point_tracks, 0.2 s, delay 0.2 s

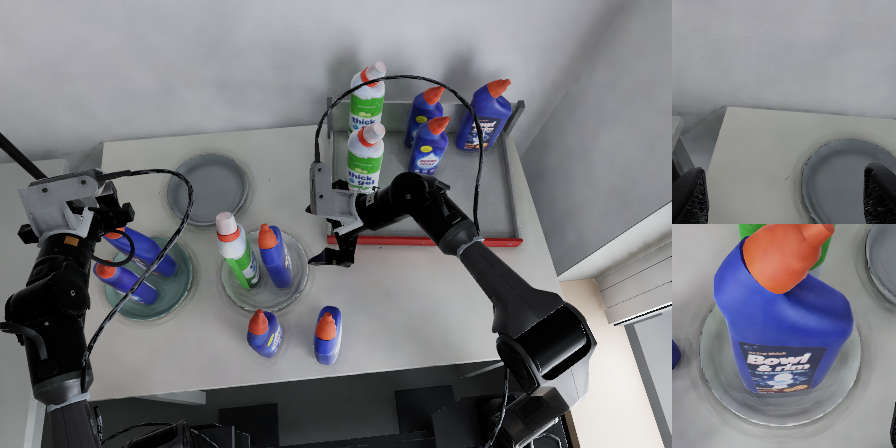R -34 19 820, -68 32 66, -6 -92 39, 93. L -365 -42 699, -21 -61 76, 97 -22 9, 65. Camera 974, 0 -39 -92
0: (366.3, 211.3, 0.741)
1: (317.6, 266.1, 0.798)
2: (314.8, 205.4, 0.842)
10: (69.9, 248.7, 0.608)
11: (117.2, 189.5, 0.703)
12: (58.4, 201.8, 0.696)

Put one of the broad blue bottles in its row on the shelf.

0: (360.7, 211.7, 0.746)
1: (314.2, 267.5, 0.803)
2: (310.4, 207.0, 0.848)
10: (69.8, 248.6, 0.608)
11: (117.7, 189.4, 0.703)
12: (57.9, 201.9, 0.696)
